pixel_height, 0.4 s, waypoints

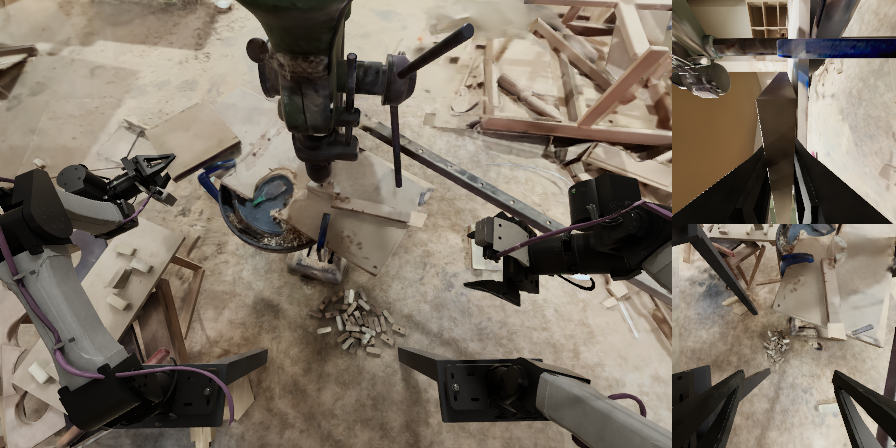R 253 482 111, -60 79 12, 24 3 97, 88. L -406 596 390, 79 0 62, 1 100 -1, 18. Camera 612, 1 94 35, 100 -1 0

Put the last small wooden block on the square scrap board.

R474260129499500500500 L173162010501500500482
